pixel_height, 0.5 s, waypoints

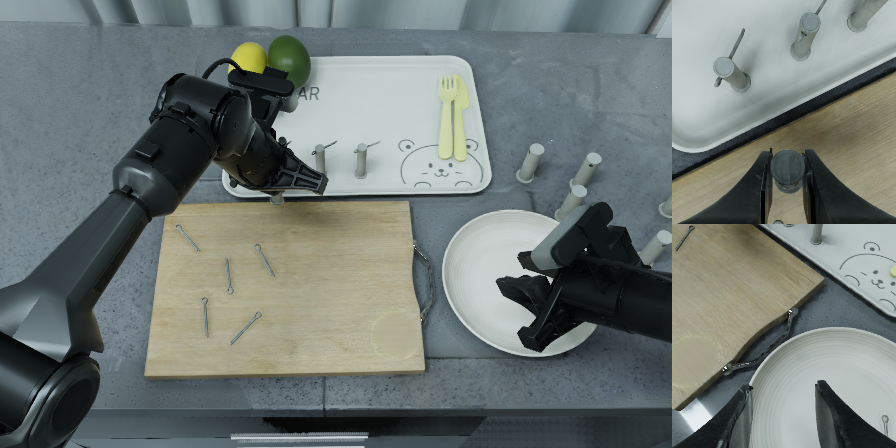R 187 572 277, -54 67 51, 68 -1 73, 31. L -75 607 424, 19 93 32, 91 -4 -41, 12. Camera 705, 0 86 51, 100 1 0

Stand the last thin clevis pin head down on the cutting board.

R519275133500500500501 L370233102532439499488
